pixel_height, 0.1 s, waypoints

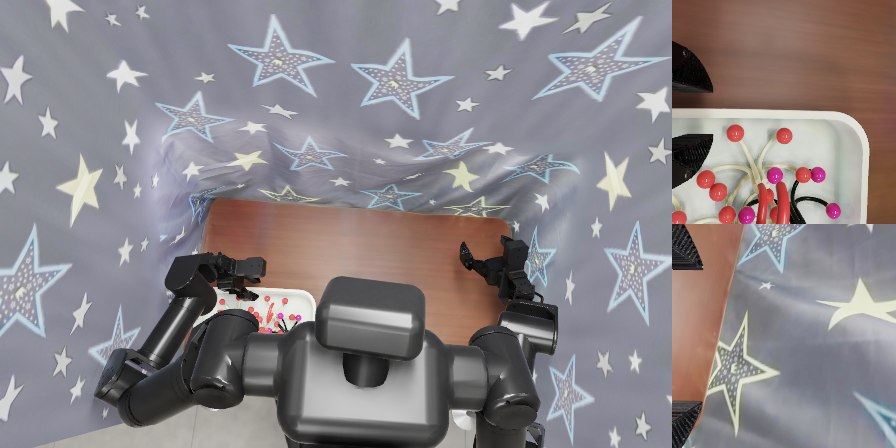R 416 1195 344, -14 58 80, 99 0 17, 105. L -239 1326 226, 34 94 -11, -2 -11 -99, 37. Camera 1396, 1 95 31, 100 -1 0

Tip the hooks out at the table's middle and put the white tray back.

L256291040500501499495
